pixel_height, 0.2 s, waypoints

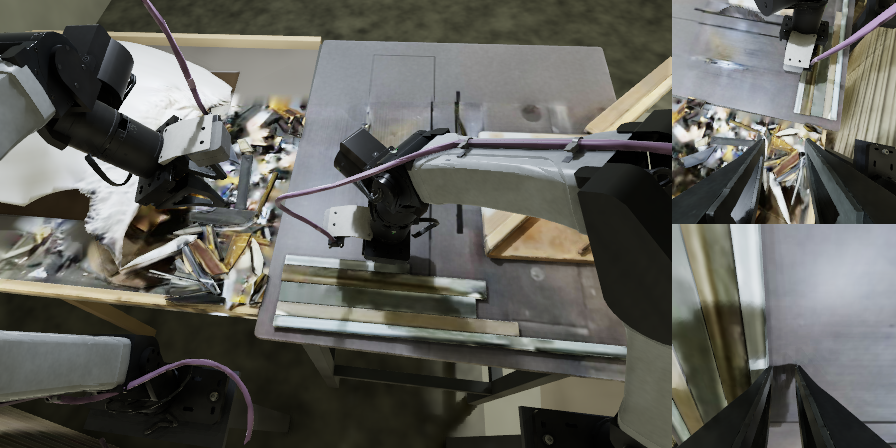R 36 601 278, -13 99 2, 10 0 99, 22. L -189 431 301, 57 82 5, 9 0 -100, 39. Camera 619, -5 87 48, 100 6 0

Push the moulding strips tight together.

R378249025499500501499 L216187187500501500499
